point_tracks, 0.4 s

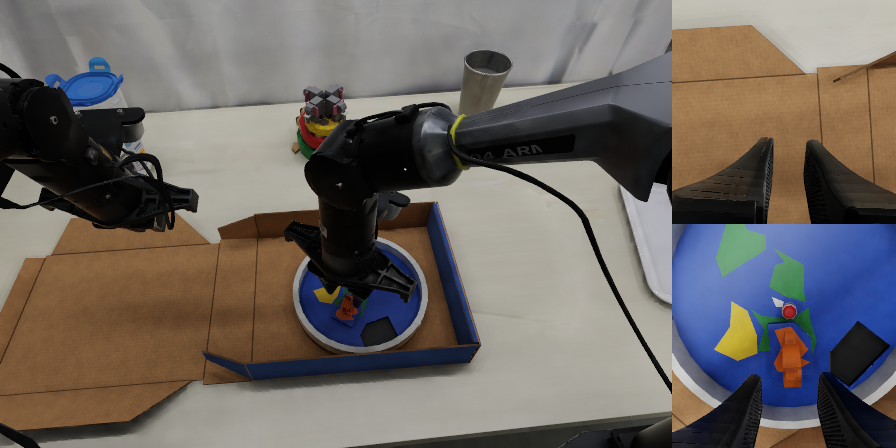R 14 83 538, 1 62 78, 84 42 -34, 31. L -230 -4 519, 3 33 94, 100 1 -4, 18. Camera 548, -2 -63 -78
0: (348.5, 231.8, 0.444)
1: (330.3, 279.6, 0.546)
2: (364.4, 298.6, 0.529)
10: (92.6, 177.8, 0.406)
11: (164.0, 220.6, 0.518)
12: (133.9, 220.3, 0.519)

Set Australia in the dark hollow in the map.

0: (345.3, 230.5, 0.439)
1: (327.0, 278.5, 0.542)
2: (361.9, 297.9, 0.524)
10: (77.5, 164.7, 0.403)
11: (154.3, 204.0, 0.517)
12: (124.9, 202.3, 0.520)
